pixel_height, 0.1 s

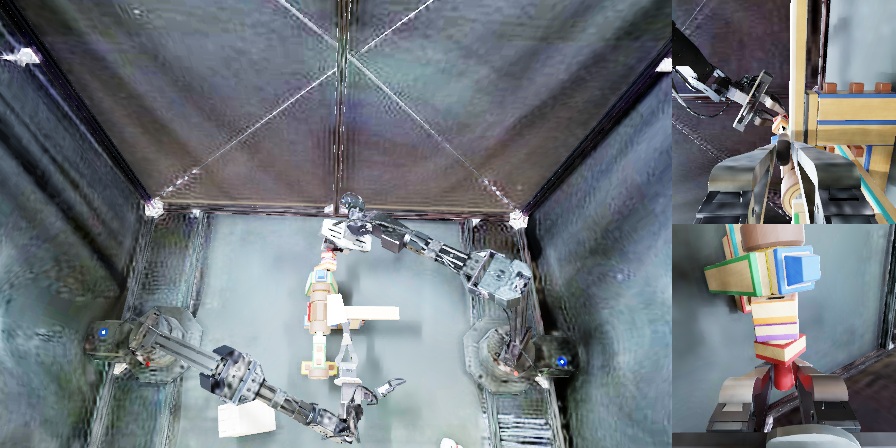R 1 1108 477, -50 86 7, -85 -51 13, 14. L 49 1110 224, 6 0 100, 0 100 0, 10. Camera 1246, 2 90 44, 100 -2 0

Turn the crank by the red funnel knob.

R329247138500500500486 L347340133500500500490
